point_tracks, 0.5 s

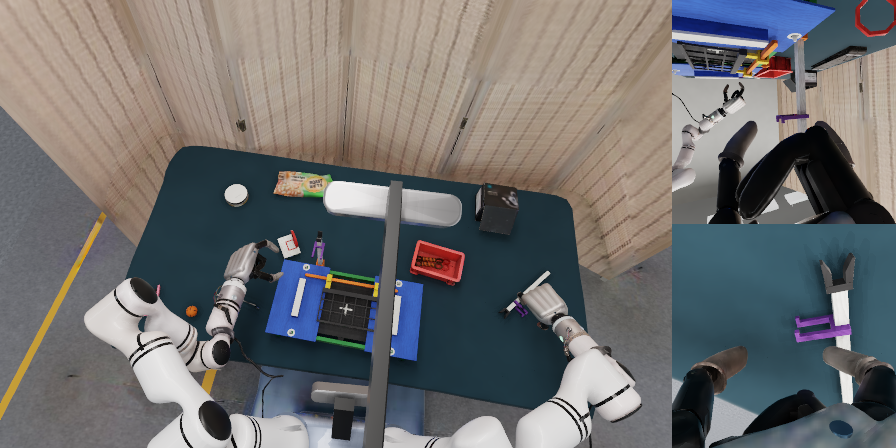R 559 254 1171, 25 43 87, -41 -77 49, 58, tips 13 87 131, 5 138 152, -8 77 94, -25 82 78, -43 75 77. L -155 103 1087, 91 -3 42, -22 -88 41, 58, tips 23 87 128, 44 136 145, 34 76 79, 51 74 70, 61 80 51. Camera 1205, 2 -46 -89
0: (540.7, 302.3, 1.066)
1: (541.9, 325.7, 1.151)
2: (524.1, 301.5, 1.190)
3: (0.013, 0.087, 0.131)
4: (0.005, 0.138, 0.152)
5: (-0.008, 0.077, 0.094)
6: (-0.025, 0.082, 0.078)
7: (-0.043, 0.075, 0.077)
10: (231.1, 266.6, 1.036)
11: (274.8, 249.6, 1.103)
12: (279.7, 276.8, 1.071)
13: (0.023, 0.087, 0.128)
14: (0.044, 0.136, 0.145)
15: (0.034, 0.076, 0.079)
16: (0.051, 0.074, 0.070)
17: (0.061, 0.080, 0.051)

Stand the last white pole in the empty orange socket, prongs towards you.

0: (540.7, 302.3, 1.066)
1: (542.5, 326.4, 1.150)
2: (523.6, 300.8, 1.191)
4: (0.005, 0.137, 0.152)
10: (209.6, 292.7, 1.026)
11: (248.4, 264.9, 1.104)
12: (260.7, 292.3, 1.071)
13: (0.023, 0.088, 0.127)
14: (0.044, 0.135, 0.145)
